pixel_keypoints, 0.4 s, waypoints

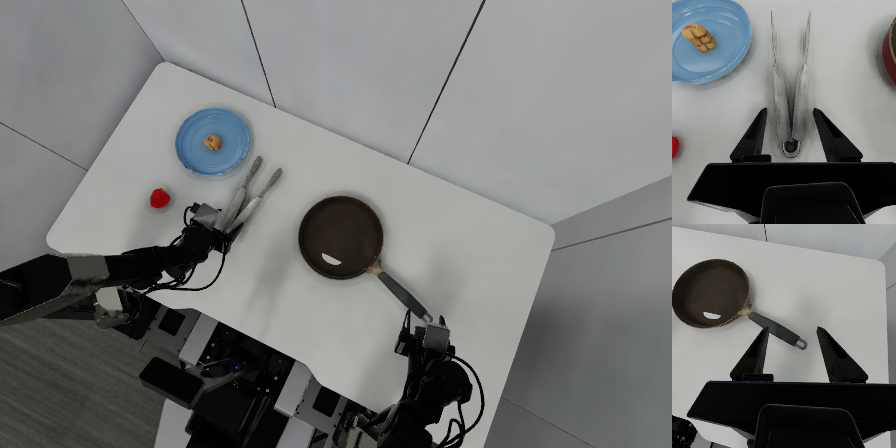R 185 196 774, 20 -66 73, 97 21 -8, 66. L -267 -11 927, 39 -53 75, 86 50 -10, 66. Camera 939, -1 -22 -97

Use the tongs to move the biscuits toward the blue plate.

R587722500566632500610648499 L344539412398509415365478420
